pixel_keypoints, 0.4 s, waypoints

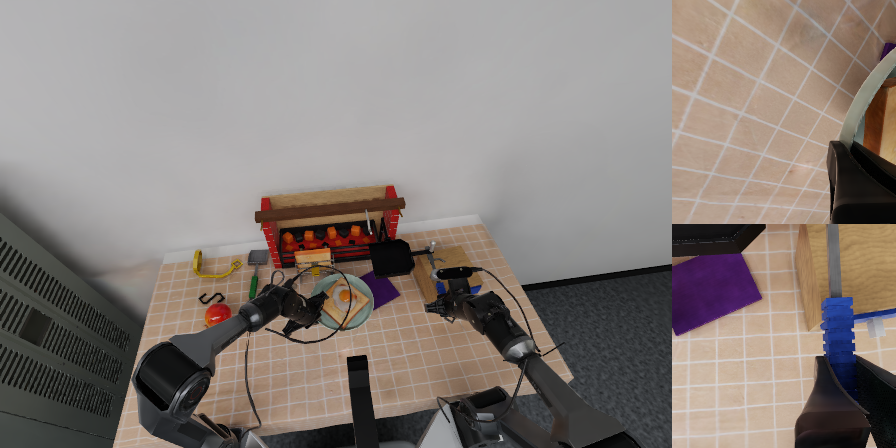R 283 202 831, 0 16 99, 99 -13 2, 18. L -54 261 889, 33 43 84, 72 -69 7, 3. Camera 939, -3 -65 -76

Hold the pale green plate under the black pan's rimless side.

R625631517604623515611622514 L444670502467677498463682500
